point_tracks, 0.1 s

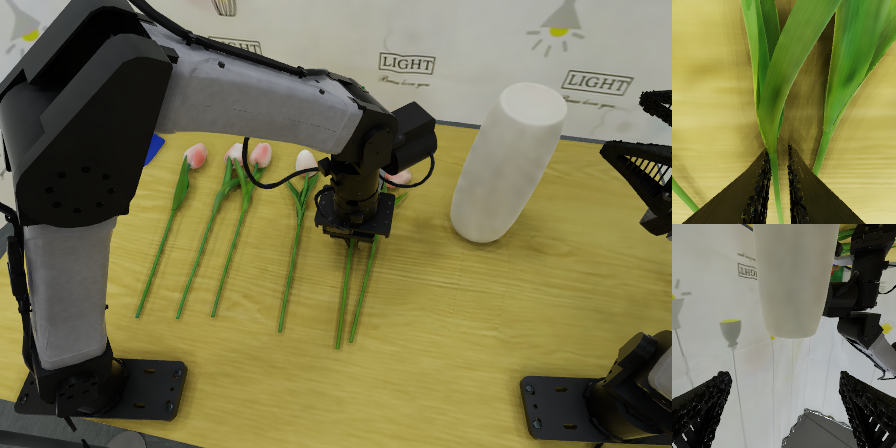R 296 -97 396, -71 -48 51, -69 62 -38, 93. L 29 26 617, 3 53 85, 98 15 -13, 15. Camera 544, -3 -55 -84
0: (793.6, 177.7, 0.334)
1: (658.2, 97.6, 0.417)
2: (611.6, 157.7, 0.374)
10: (355.8, 194.3, 0.515)
11: (366.2, 242.5, 0.615)
12: (343.6, 238.8, 0.619)

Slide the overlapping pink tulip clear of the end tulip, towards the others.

0: (793.7, 177.7, 0.334)
1: (658.5, 97.3, 0.417)
2: (611.4, 158.0, 0.374)
10: (349.1, 187.4, 0.509)
11: (354.8, 236.2, 0.610)
12: (341.9, 234.3, 0.612)
